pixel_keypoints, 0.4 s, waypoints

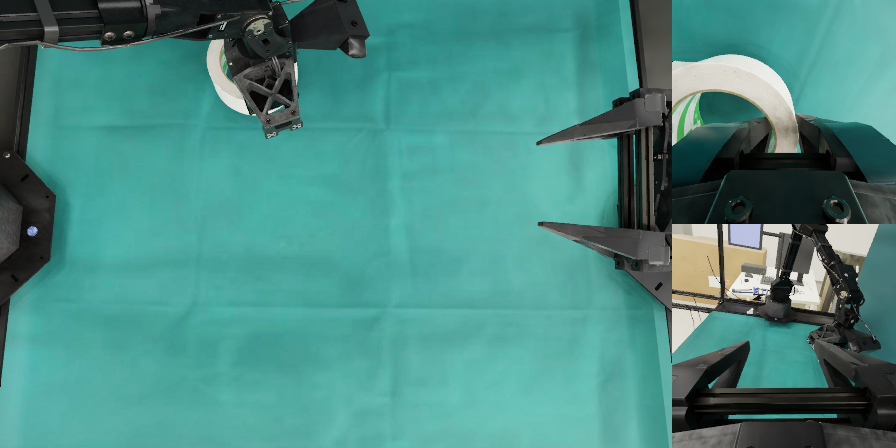R 187 -35 505, -100 0 -2, 0 -100 4, 65. L -88 -161 753, -2 21 98, 35 92 -18, 19. Camera 773, 2 -20 -98

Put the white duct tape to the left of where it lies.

R853439499 L410254527426328526420308521
